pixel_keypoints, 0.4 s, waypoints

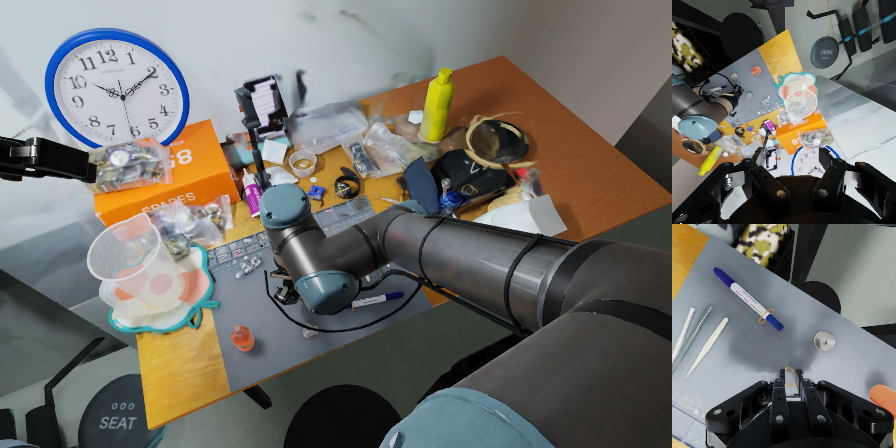R -67 145 813, 2 56 83, -59 68 -44, 20. L -335 -61 458, 6 7 100, -100 -3 6, 88. Camera 769, -2 -56 -83

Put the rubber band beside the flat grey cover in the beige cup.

R459511457471550461461567464
